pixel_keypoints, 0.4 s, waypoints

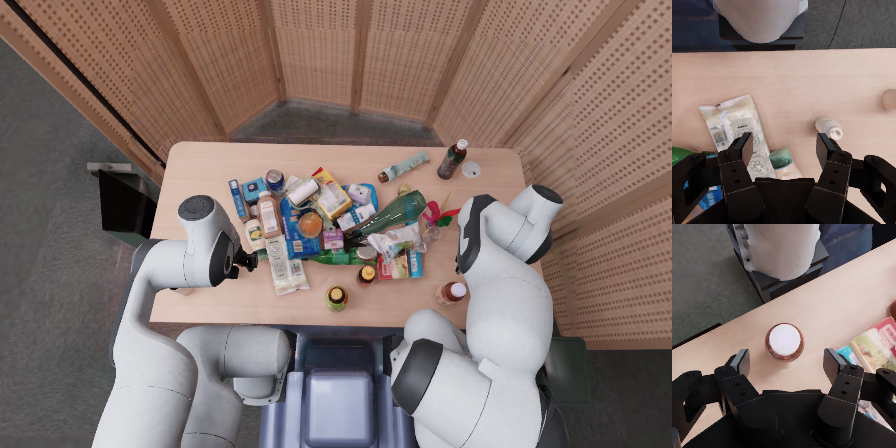R 384 147 948, -19 65 74, -88 -45 17, 67. L -274 120 942, -1 47 88, -100 -5 2, 57. Camera 1154, 0 -36 -93

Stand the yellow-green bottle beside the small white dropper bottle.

R657540500649589500621567500 L453546495445564499465583487
